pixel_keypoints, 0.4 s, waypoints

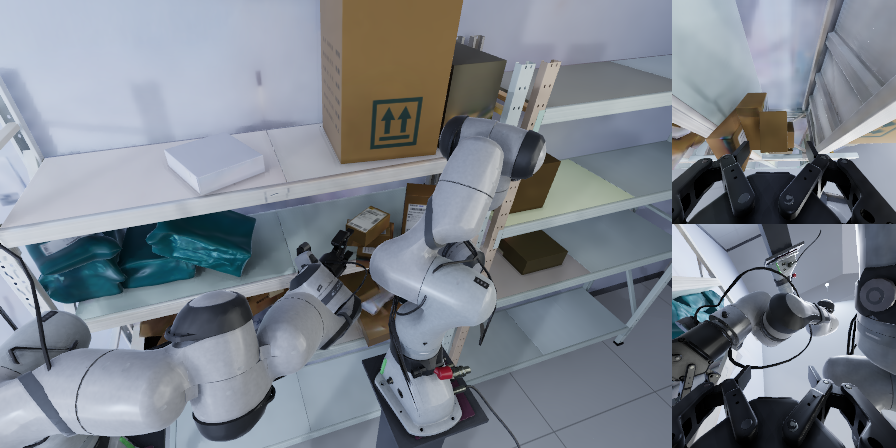R 115 137 991, -83 -13 -54, 51 20 -84, 88. L 48 54 1187, 49 -53 69, 2 -78 -62, 88. Camera 907, 0 -80 -61

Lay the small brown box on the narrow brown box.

R576580500 L494562492514509495513546490
